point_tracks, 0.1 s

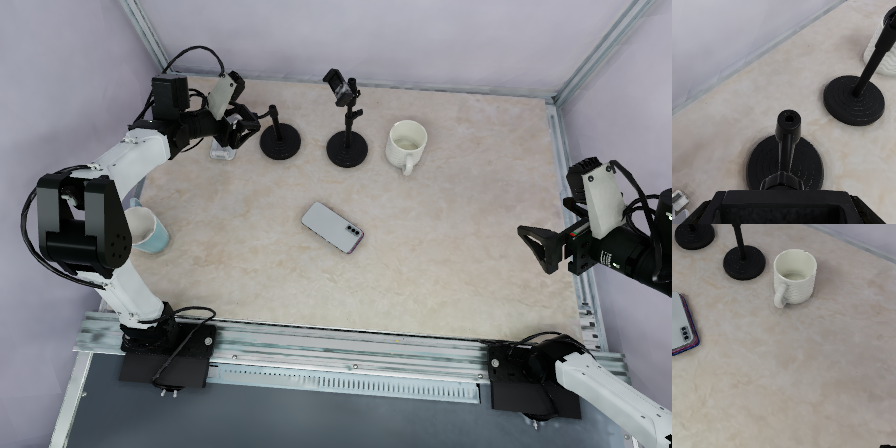R 333 -9 582, -39 -38 84, 86 -47 19, 91. L -210 -249 871, 67 -31 68, 64 71 -31, 70. Camera 883, 1 -37 -93
0: (629.3, 252.6, 0.481)
1: (521.5, 235.0, 0.571)
2: (574.9, 202.0, 0.592)
10: (199.4, 124.1, 0.789)
11: (257.3, 130.0, 0.857)
12: (235.7, 106.1, 0.885)

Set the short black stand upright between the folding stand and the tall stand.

0: (627.8, 252.4, 0.483)
1: (520.0, 236.3, 0.572)
2: (573.0, 202.5, 0.594)
10: (199.3, 124.7, 0.788)
11: (260.0, 134.2, 0.853)
12: (233.4, 104.8, 0.888)
